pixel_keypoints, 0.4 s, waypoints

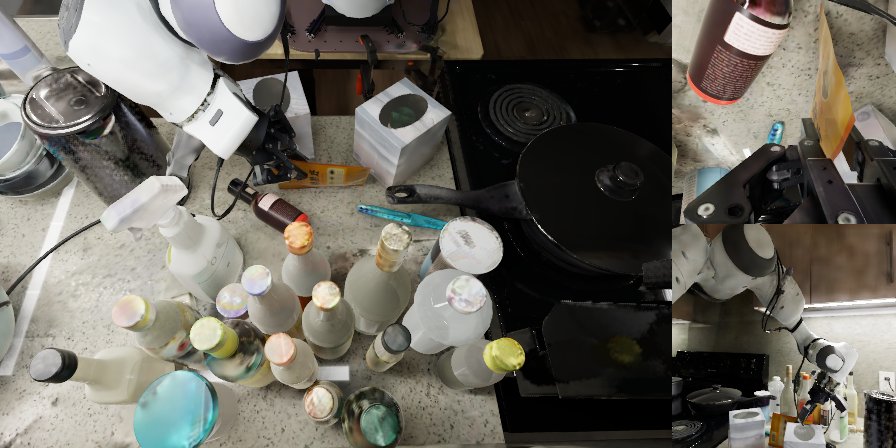R -61 -95 603, 53 30 80, 5 -95 32, 24. Camera 592, 0 -45 -90

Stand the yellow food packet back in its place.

R413360499464430501465399498
